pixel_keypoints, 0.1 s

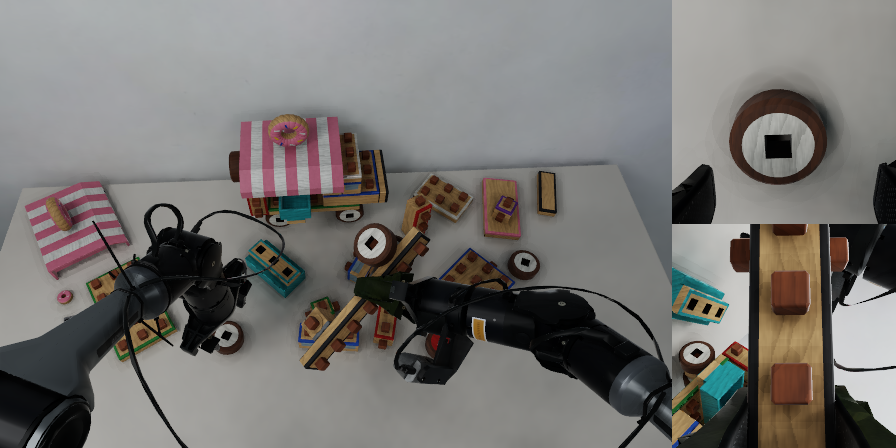R 45 84 636, -83 -11 55, -50 -28 -82, 31. L -172 151 778, 1 51 86, 41 -78 46, 68. Camera 800, 0 -54 -84

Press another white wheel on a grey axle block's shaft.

R627629500538602481532597521 L371606511402616511372695504
